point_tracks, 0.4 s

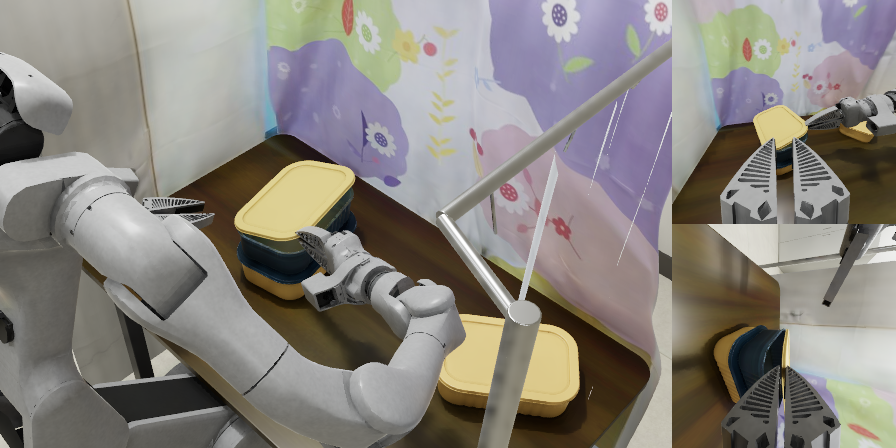R -59 22 1542, -53 -33 78, -24 -83 -51, 8. L -240 -19 1487, 77 -8 63, 56 57 -60, 29. Camera 1255, 0 -72 -69
0: (338.8, 259.7, 1.448)
1: (306.0, 242.3, 1.549)
2: (302.2, 230.0, 1.535)
10: (139.0, 218.3, 1.411)
11: (207.3, 220.9, 1.472)
12: (194.8, 205.5, 1.501)

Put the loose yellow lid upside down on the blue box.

0: (345.0, 272.4, 1.458)
1: (309.8, 250.7, 1.554)
2: (307.7, 241.9, 1.543)
10: (139.1, 218.4, 1.410)
11: (207.7, 221.2, 1.471)
12: (194.7, 205.3, 1.502)
